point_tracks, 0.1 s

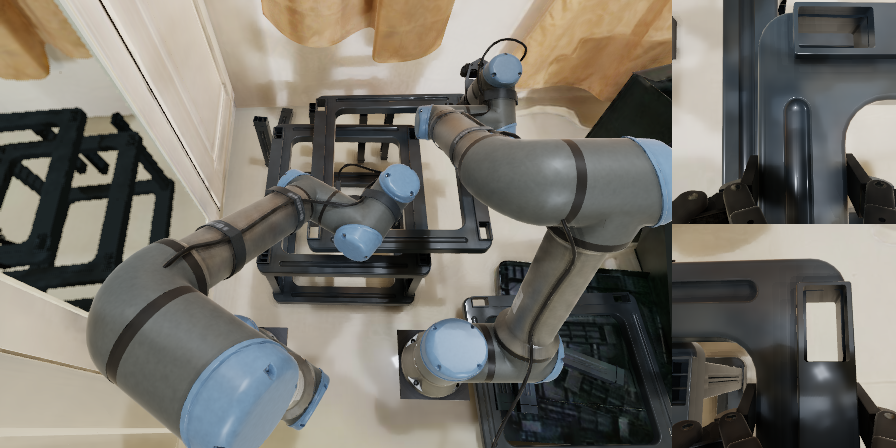R 367 -307 1138, 2 7 100, 100 1 -2, 62. L 34 41 986, -28 39 88, 2 -91 41, 57. Camera 1245, -2 -47 -88
0: (474.6, 104.1, 1.019)
1: (446.7, 119.6, 1.139)
2: (474.9, 119.8, 1.138)
10: (366.1, 221.8, 0.881)
11: (349.5, 226.4, 1.002)
12: (349.5, 254.6, 0.970)

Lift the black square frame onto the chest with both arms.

0: (468.6, 105.6, 1.019)
1: (448.4, 121.1, 1.139)
2: (463.1, 121.2, 1.138)
10: (359.4, 223.3, 0.881)
11: (343.3, 235.6, 0.993)
12: (343.2, 248.8, 0.977)
